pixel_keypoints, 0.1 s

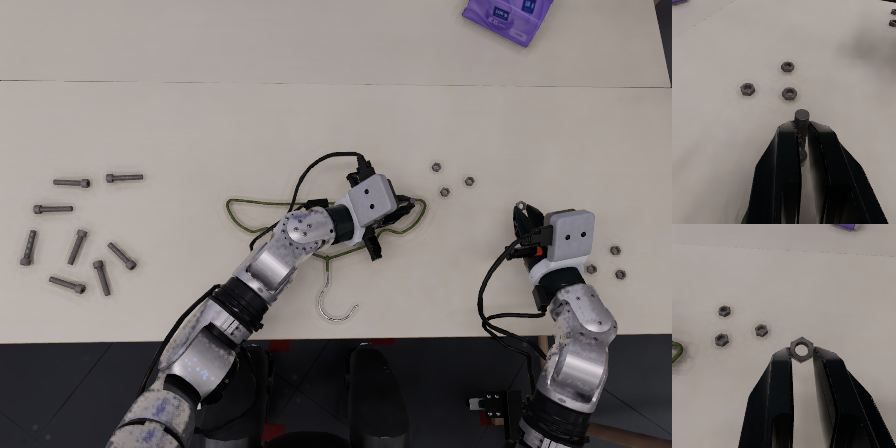R 256 -15 681, -15 -75 64, 99 -13 9, 12. L 99 -28 709, 86 -24 46, 37 90 -24, 7. Camera 719, 5 -25 -97

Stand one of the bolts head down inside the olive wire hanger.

R725593500679485501694482499 L503505496579485494574466492
